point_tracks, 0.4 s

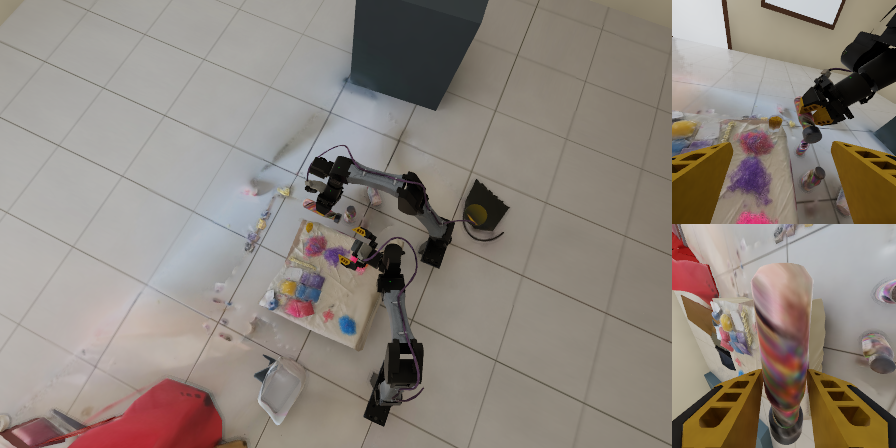R -46 -55 1226, -32 66 67, 41 -55 73, 39. L 44 70 1120, -82 -45 36, 49 -87 0, 93. Camera 1285, 1 -25 -97
0: (334.0, 186.8, 1.145)
1: (320.7, 213.7, 1.205)
2: (327.3, 206.0, 1.248)
10: (377.6, 260.4, 1.078)
11: (356.2, 229.7, 1.120)
12: (340.6, 257.5, 1.120)

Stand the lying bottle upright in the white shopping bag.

0: (334.5, 189.0, 1.101)
1: (321.4, 215.7, 1.163)
2: (324.0, 213.6, 1.179)
10: (377.2, 253.7, 1.087)
11: (354.7, 223.3, 1.118)
12: (340.0, 251.4, 1.123)
